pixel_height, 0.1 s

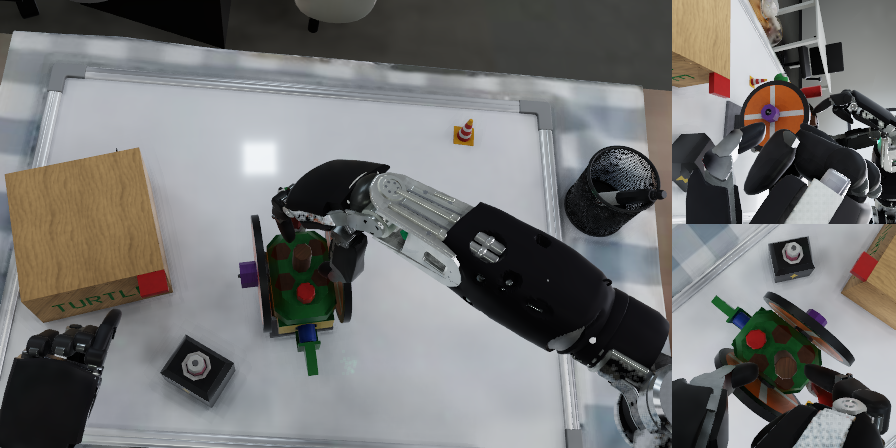R 25 702 265, -22 97 -14, -74 -7 67, 37, tips 15 14 148, -2 73 142, -6 41 89, -15 37 86, -37 37 81. L -154 702 188, 64 26 72, 32 -95 5, 29, tips 42 20 135, 56 72 124, 45 47 85, 53 47 79, 68 35 63. Camera 881, 7 92 39, 100 -8 0

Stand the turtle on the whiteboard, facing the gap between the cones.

R303255169500500500497t500500500 L114322179500500500506t500501500i500499500
